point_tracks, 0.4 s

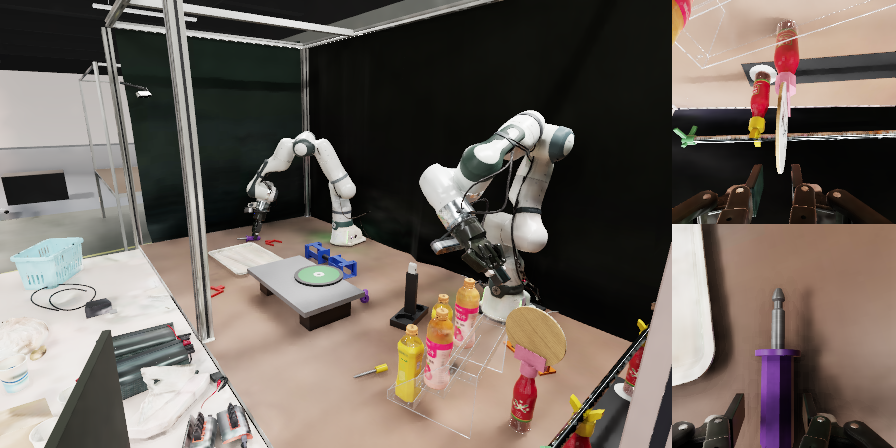R -504 82 2330, -22 97 -10, -43 0 90, 51. L 404 134 926, 41 80 -44, 83 -13 54, 27. Camera 755, 0 -96 -28
0: (259.1, 218.5, 2.342)
1: (255.9, 237.5, 2.298)
2: (253.2, 237.1, 2.362)
10: (472.9, 238.6, 0.978)
11: (506.2, 276.6, 0.938)
12: (494.8, 280.6, 0.913)

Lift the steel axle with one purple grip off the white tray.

0: (259.1, 218.2, 2.342)
1: (255.1, 237.1, 2.316)
2: (253.9, 236.9, 2.344)
